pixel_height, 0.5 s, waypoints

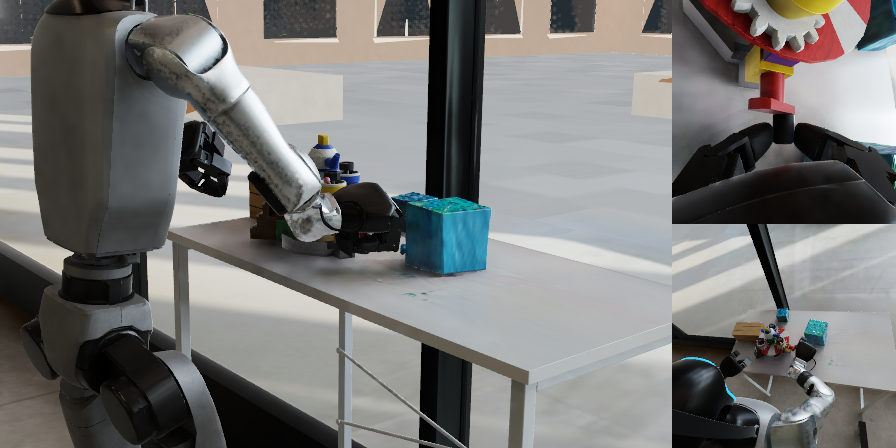R 58 342 1353, 15 75 65, 77 -50 41, 16, tips -24 68 123, -23 90 116, -53 38 50. L -172 282 1463, 62 74 28, 71 -36 -61, 0, tips 18 81 117, 19 85 120, 50 39 48. Camera 372, 0 22 97, 100 -1 0

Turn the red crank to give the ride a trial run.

R378233047500500500484i500500500m500500500 L225189090500500500500t500500500i500500500
